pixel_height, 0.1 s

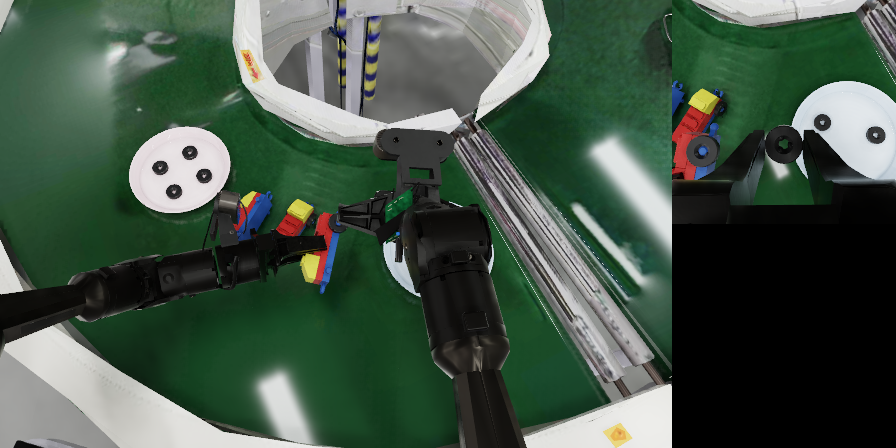R 72 560 285, -6 83 56, 100 9 -2, 27. L -30 616 256, 95 15 27, -19 97 13, 31. Camera 748, -1 90 43, 100 1 0

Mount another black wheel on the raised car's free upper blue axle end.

R356236209505483506473 L320246132500500500469
